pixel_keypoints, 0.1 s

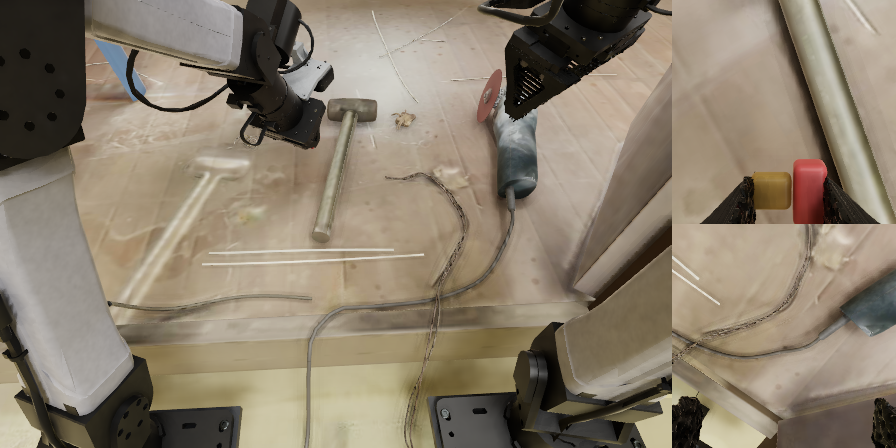R 216 -140 413, -10 49 86, 78 -50 38, 79. L -49 -142 634, 28 18 94, 88 35 -32, 31. Camera 483, -3 -63 -78

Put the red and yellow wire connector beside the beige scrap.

R783136499672333498727279502 L467311517499361523489356507
